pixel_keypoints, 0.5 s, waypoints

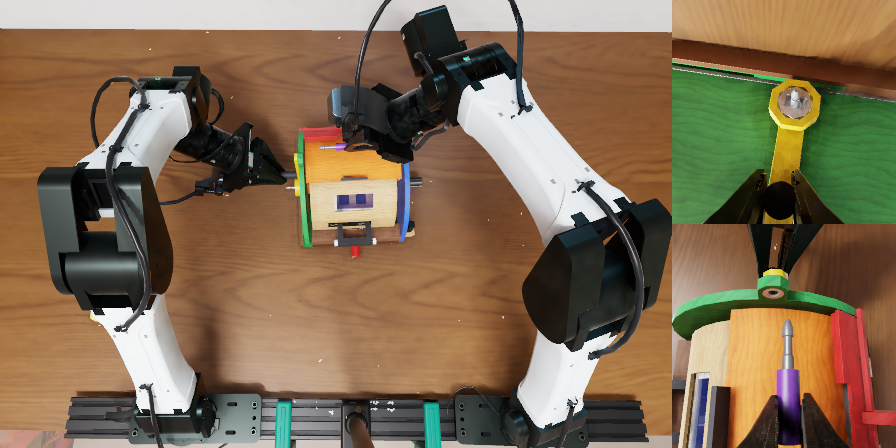R 24 -122 686, -67 21 71, -5 -97 24, 10. L -96 -83 765, 73 29 62, -5 -88 47, 13. Camera 786, 0 -32 -95

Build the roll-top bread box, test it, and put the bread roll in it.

R570348535510404525508387524 L381386499444421496444435503
